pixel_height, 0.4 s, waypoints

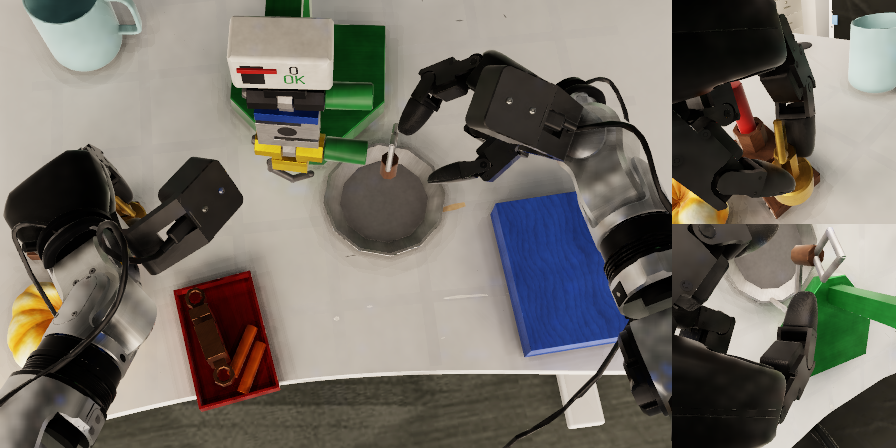R 78 673 317, -72 60 -35, -43 2 90, 41, tips 2 56 133, 0 108 128, -44 44 62. L -193 717 274, 6 99 16, 41 12 -90, 15, tips 18 -70 128, 17 -89 131, -33 -36 59. Camera 777, 0 94 35, 100 0 0

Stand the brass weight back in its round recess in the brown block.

R419146108502498500498t500500500i500499500m500500500 L100209069502480500485t500500500
